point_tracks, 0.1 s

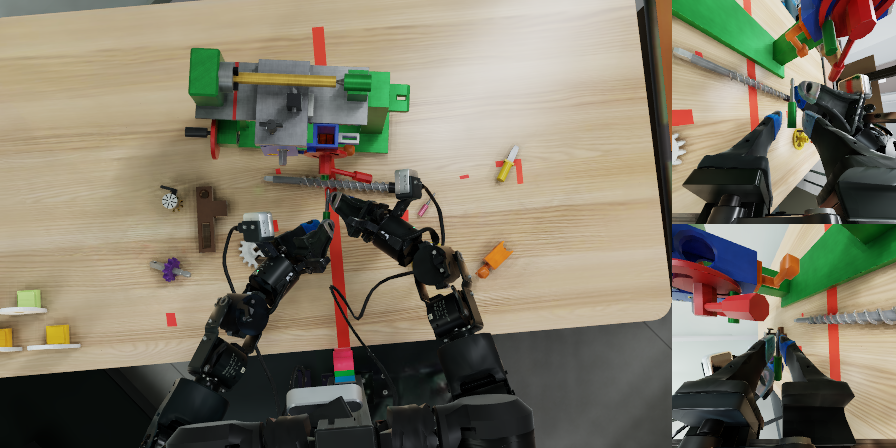R -2 -41 1369, -76 -51 41, 44 6 89, 4. L -21 1 1369, 57 -65 50, 65 -2 -76, 26. Camera 1470, 0 -8 -100
0: (396.0, 237.5, 1.320)
1: (331.1, 196.9, 1.358)
2: (338.2, 198.2, 1.380)
10: (275.4, 278.0, 1.308)
11: (332.2, 224.7, 1.351)
12: (313.2, 225.2, 1.386)

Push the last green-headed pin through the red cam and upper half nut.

0: (396.0, 237.5, 1.320)
1: (331.7, 197.0, 1.360)
2: (337.5, 198.1, 1.378)
10: (277.5, 275.4, 1.311)
11: (328.8, 222.3, 1.363)
12: (320.5, 222.4, 1.378)
